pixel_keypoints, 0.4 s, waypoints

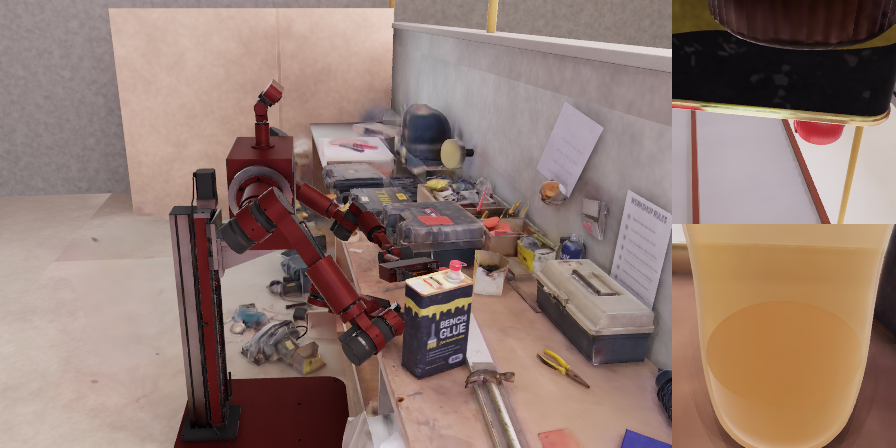R 224 290 1686, 96 26 12, 3 33 -94, 68. L 250 145 1634, 33 11 -94, 94 -12 32, 69. Base. Head 0 40. Camera 901, 0 -94 -34

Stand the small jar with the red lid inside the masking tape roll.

R525629494562633494567656494 L571567500603575499577582501 B500500500 E499500
